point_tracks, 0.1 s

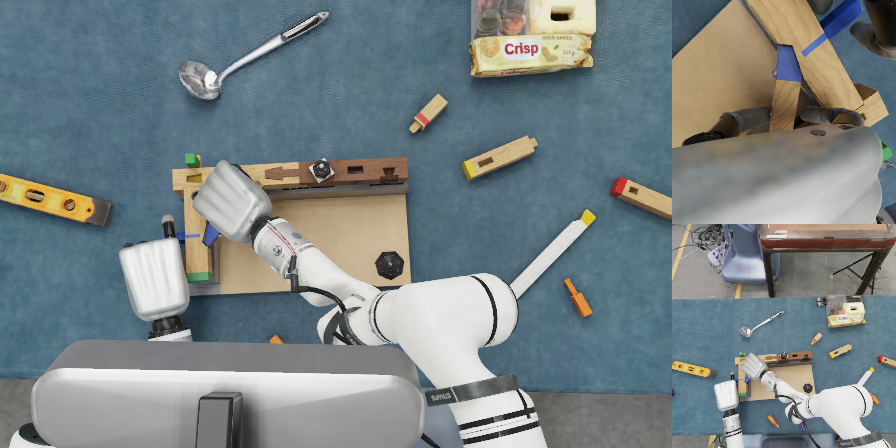R -157 -20 1058, -11 9 99, -82 -57 -3, 31, tips 3 98 118, -9 126 147, -17 78 93, -35 75 87, -51 83 81. L -241 24 1052, 8 -50 86, -15 -86 -48, 25, tips -2 90 119, 19 115 149, 18 81 75, 34 84 74, 51 87 68. Camera 1136, 0 -15 -99
0: (227.1, 200.6, 0.940)
1: (244.9, 220.6, 1.059)
2: (216.7, 201.0, 1.058)
3: (0.003, 0.098, 0.118)
4: (-0.009, 0.126, 0.147)
5: (-0.017, 0.078, 0.093)
6: (-0.035, 0.075, 0.087)
7: (-0.051, 0.083, 0.081)
10: (148.2, 286.6, 0.949)
11: (169.3, 227.0, 1.041)
12: (177.2, 253.2, 1.063)
13: (-0.002, 0.090, 0.119)
14: (0.019, 0.115, 0.149)
15: (0.018, 0.081, 0.075)
16: (0.034, 0.084, 0.074)
17: (0.051, 0.087, 0.068)

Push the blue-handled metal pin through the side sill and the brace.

0: (228.2, 198.5, 0.938)
1: (247.8, 219.6, 1.058)
2: (216.2, 197.5, 1.056)
3: (0.004, 0.098, 0.118)
10: (145.6, 286.6, 0.948)
11: (165.3, 225.1, 1.040)
12: (174.5, 254.9, 1.065)
13: (-0.002, 0.090, 0.118)
15: (0.018, 0.080, 0.075)
16: (0.034, 0.084, 0.073)
